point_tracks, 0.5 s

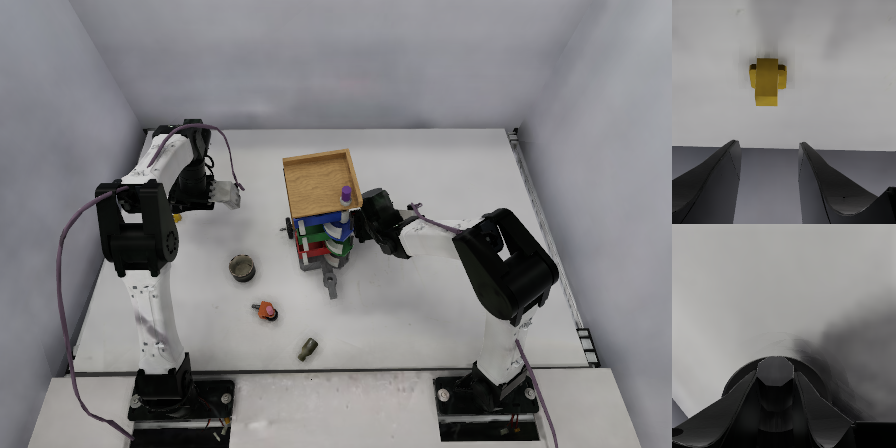R 45 -16 969, -15 -23 96, 14 96 25, 16. L -391 -46 951, -28 51 81, 6 86 -52, 29. Camera 852, 1 -53 -85
0: (364.2, 229.1, 0.854)
1: (352.7, 210.7, 0.965)
2: (354.6, 224.4, 0.974)
10: (175.4, 176.1, 0.853)
11: (177.0, 214.0, 0.938)
12: (180.1, 197.5, 0.964)

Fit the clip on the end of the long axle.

0: (364.2, 229.1, 0.854)
1: (353.2, 213.8, 0.967)
2: (354.2, 221.4, 0.972)
10: (179.9, 183.7, 0.882)
11: (181.9, 220.6, 0.966)
12: (184.9, 204.5, 0.992)
